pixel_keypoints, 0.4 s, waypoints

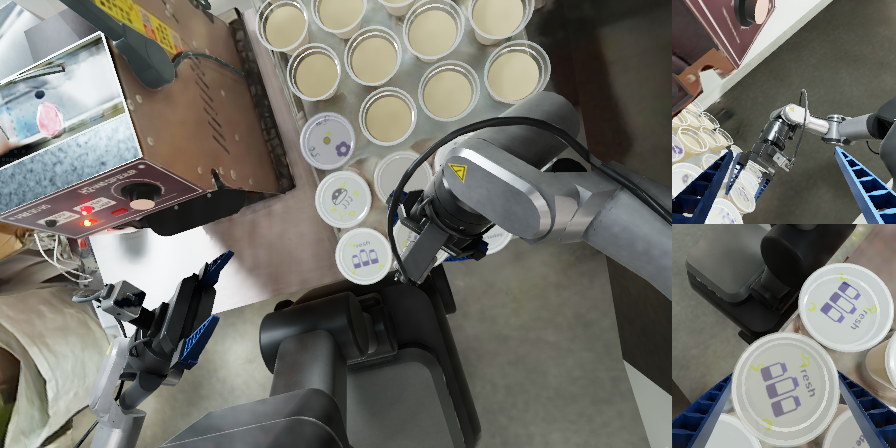R 141 26 617, -9 36 93, -83 -54 14, 96. L -153 84 498, 62 -58 -53, 2 69 -72, 101. Camera 719, -20 6 -98

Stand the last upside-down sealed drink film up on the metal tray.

R610481510603542513565506504 L350652499376656496394541503
